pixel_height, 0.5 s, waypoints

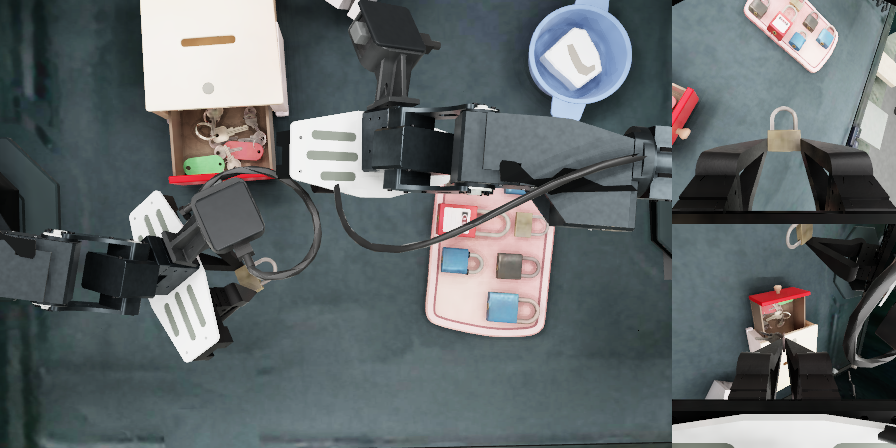R -22 634 39, -53 85 2, -85 -53 0, 2. L -95 687 -69, 54 83 -12, 43 -39 -82, 29. Camera 869, 0 100 -2, 100 0 0

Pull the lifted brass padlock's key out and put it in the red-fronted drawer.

R227143170500494475498 L215298171539565489471
